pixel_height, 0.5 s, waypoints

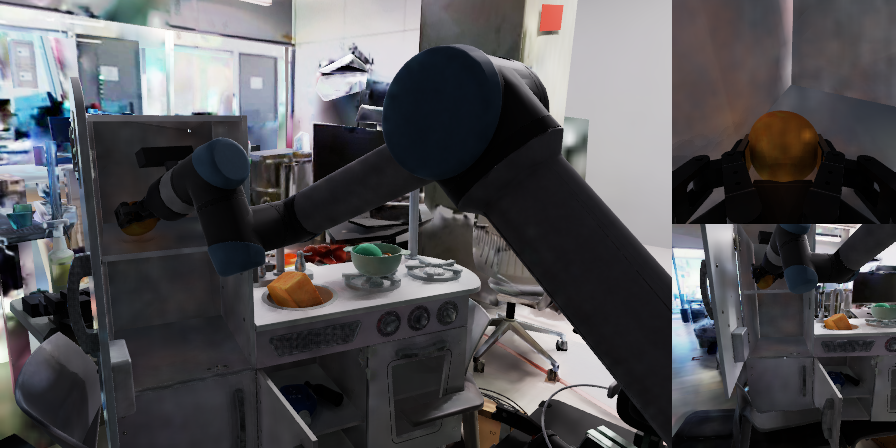R -356 179 885, -69 41 60, 66 0 75, 51. Camera 642, 0 21 98, 100 0 0

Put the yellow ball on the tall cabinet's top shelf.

R140220461500500500467
